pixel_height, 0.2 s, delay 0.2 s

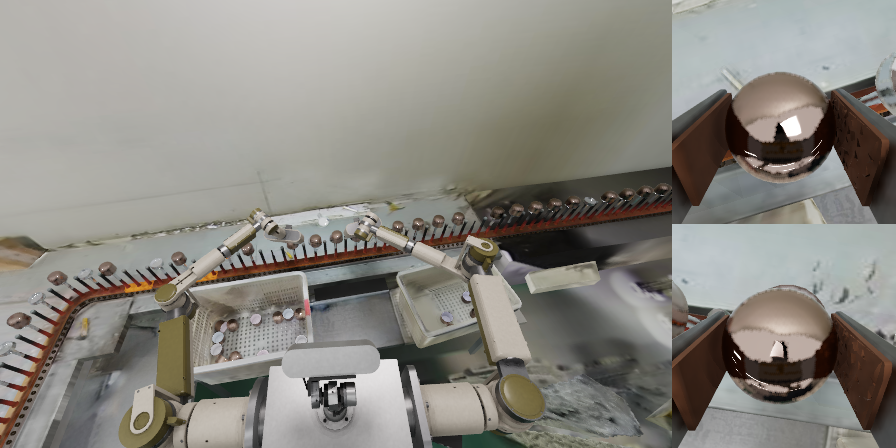R 62 1006 852, -15 87 48, 95 0 31, 52. L -236 1004 818, 6 86 51, 99 0 -13, 52. Camera 1379, -2 74 67, 100 3 0

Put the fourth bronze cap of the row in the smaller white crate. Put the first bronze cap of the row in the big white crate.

R358229415500500500490 L290237416500500500490
